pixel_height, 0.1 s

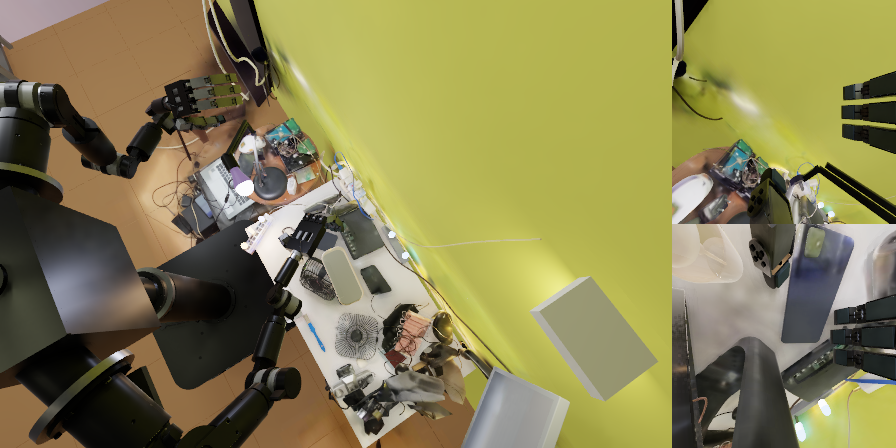R -86 1256 259, 30 91 -30, -86 12 -50, 94, tips -106 -50 141, -144 -153 133, -118 -174 136, -94 -194 128. L -386 982 670, 65 63 42, 54 -78 33, 114, tips -112 41 144, -161 174 130, -136 197 129, -109 216 121. Camera 1278, 0 97 26, 100 0 0

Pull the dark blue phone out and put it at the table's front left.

R316242020499499499460t500496498i508509499m530539498r528539498 L225108297t500500500i500500500m501499500r501499500
